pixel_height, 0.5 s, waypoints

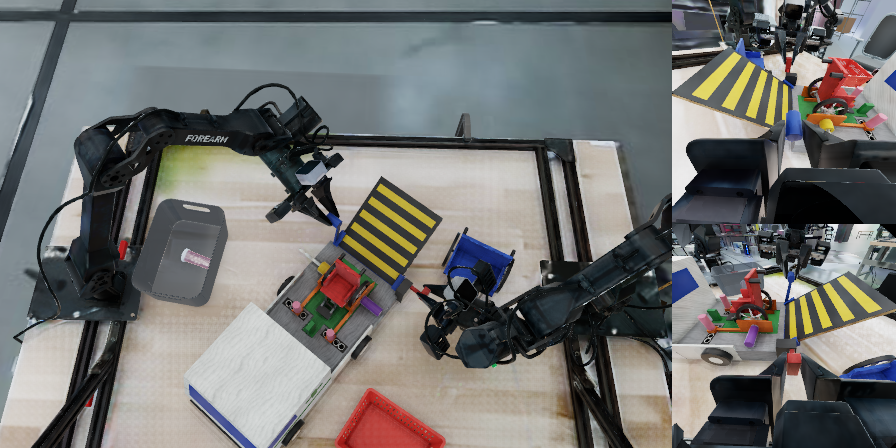R 155 923 293, -67 50 55, 63 0 77, 15. L -19 902 436, 63 50 -59, -63 -11 -77, 18. Camera 1013, -1 91 42, 100 1 0

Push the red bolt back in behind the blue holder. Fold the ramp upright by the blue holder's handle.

R426293090500500500485 L318232106515500488499
